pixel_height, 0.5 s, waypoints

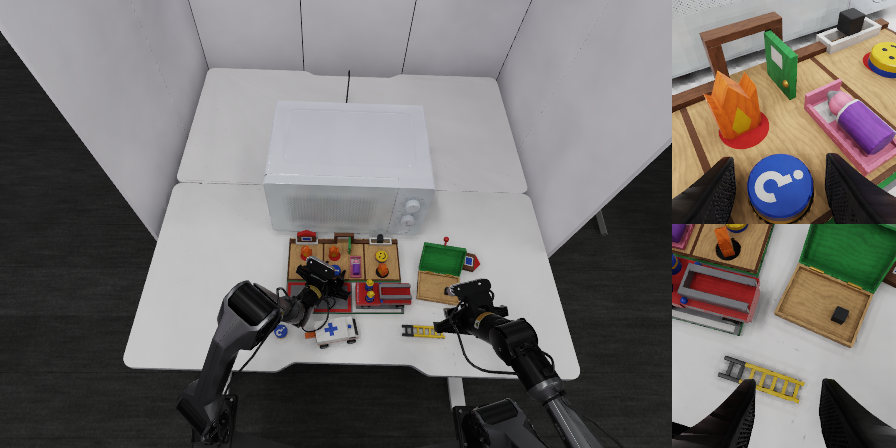R 300 880 308, -13 85 52, 97 1 24, 36. L 20 1043 486, 43 50 75, 87 0 -50, 50. Camera 1073, 2 85 52, 100 -2 0

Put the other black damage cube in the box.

R409265135516506526500 L289286127467492512499
